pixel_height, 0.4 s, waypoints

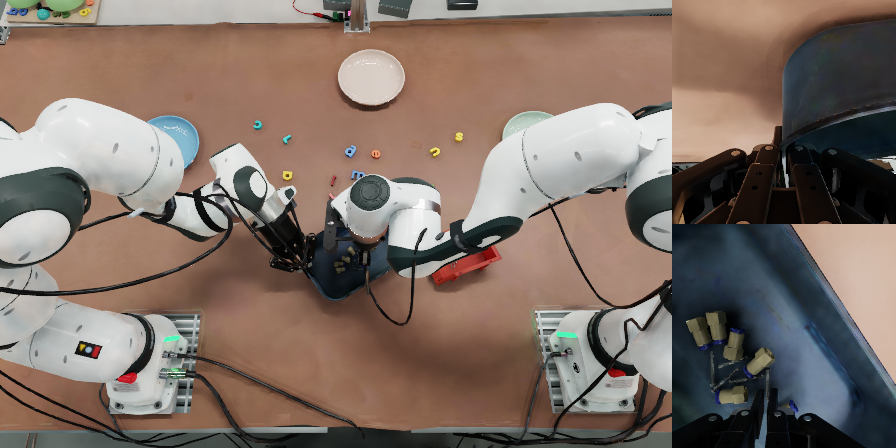R 55 1007 284, 1 100 0, 8 0 100, 8. L -85 975 212, 46 66 -59, 85 -14 50, 5. Camera 1034, -2 94 33, 100 2 0

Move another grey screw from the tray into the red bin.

R365250013500500501501 L309273059500500500495
